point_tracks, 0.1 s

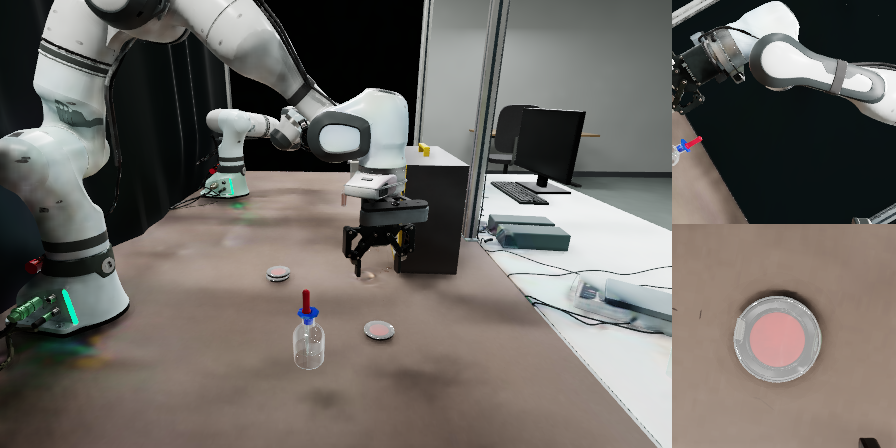R 85 100 770, 0 95 31, -98 6 -20, 80. L -85 -292 1280, 5 24 -97, -49 -84 -24, 81. Camera 462, 1 -95 -32
0: (379.8, 216.6, 0.733)
1: (400.4, 270.3, 0.781)
2: (353.8, 274.6, 0.760)
10: (311.4, 137.9, 1.396)
11: (303.5, 125.4, 1.268)
12: (318.5, 151.6, 1.292)

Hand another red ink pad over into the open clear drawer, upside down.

0: (381.5, 222.6, 0.726)
1: (402.3, 276.3, 0.774)
2: (355.1, 280.5, 0.755)
10: (311.4, 137.8, 1.396)
11: (303.6, 125.4, 1.268)
12: (318.5, 151.5, 1.292)
